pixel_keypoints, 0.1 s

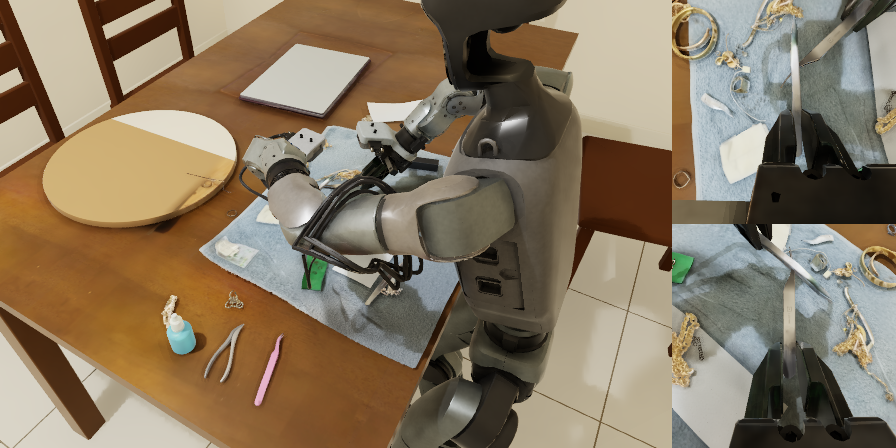R 53 -76 986, -65 62 44, -16 -68 72, 10. L -49 -49 949, 35 29 89, 80 39 -45, 7. Camera 661, 0 -73 -68

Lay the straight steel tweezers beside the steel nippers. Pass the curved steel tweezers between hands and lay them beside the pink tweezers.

R576375498531445508530434500 L441424494473464499464459495
